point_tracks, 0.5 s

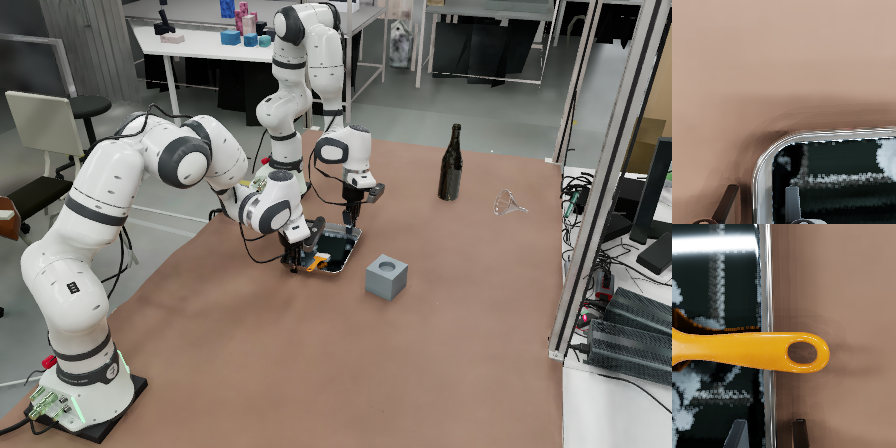R -125 129 1642, 6 74 67, -31 65 -69, 29. L 51 17 1819, -6 92 39, -33 35 -87, 28. Camera 1018, 0 -84 -54
0: (291.3, 237.6, 1.561)
1: (298.6, 260.0, 1.658)
2: (292.9, 271.0, 1.625)
10: (353.2, 196.2, 1.772)
11: (348.6, 231.4, 1.798)
12: (352.9, 226.3, 1.840)

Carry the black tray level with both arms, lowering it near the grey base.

0: (290.3, 221.1, 1.530)
1: (299.9, 240.7, 1.640)
2: (289.3, 260.4, 1.579)
10: (353.3, 180.5, 1.739)
11: (346.7, 218.6, 1.749)
12: (354.7, 209.8, 1.825)
